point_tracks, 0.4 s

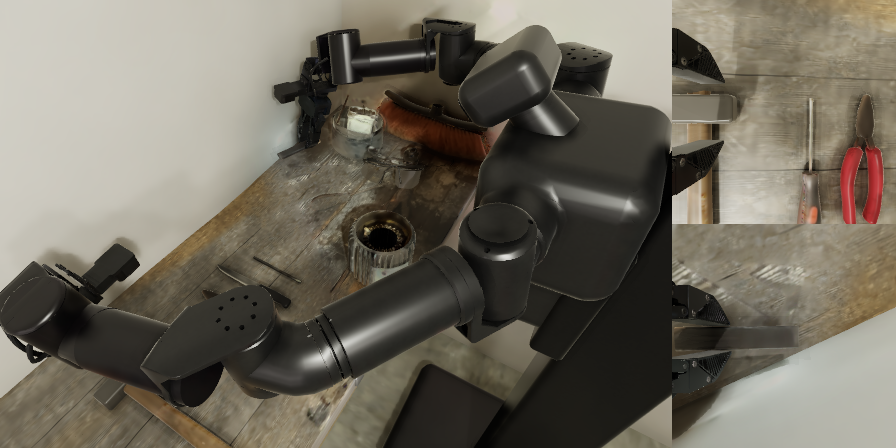R -88 -244 1297, -22 66 72, -56 -69 46, 27. L -384 243 805, 10 58 81, 85 38 -38, 59. Camera 816, -1 -69 -72
0: (313.6, 107.4, 1.211)
1: (310.5, 146.6, 1.286)
2: (302.2, 137.0, 1.308)
10: (91.2, 331.5, 0.707)
11: (142.2, 366.8, 0.790)
12: (113.5, 345.7, 0.819)

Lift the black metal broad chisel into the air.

0: (289.6, 134.0, 1.071)
1: (284.6, 170.0, 1.161)
2: (279.0, 165.7, 1.165)
10: (91.1, 331.6, 0.707)
11: (142.3, 366.9, 0.789)
12: (113.4, 345.7, 0.819)
